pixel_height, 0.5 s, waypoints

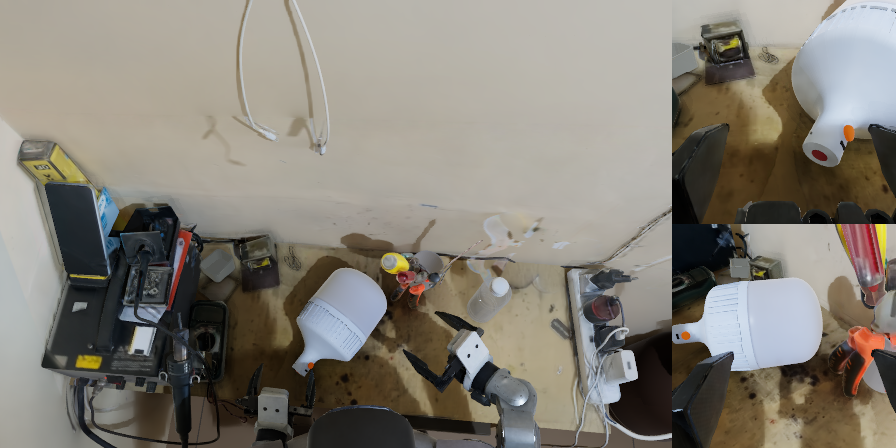R 149 943 198, -70 35 63, 68 3 74, 81. L -86 1022 147, 15 33 93, 99 0 -16, 81. Camera 1117, 0 92 39, 100 0 0

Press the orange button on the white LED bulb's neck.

R403328170502496501500 L290375093498502501500
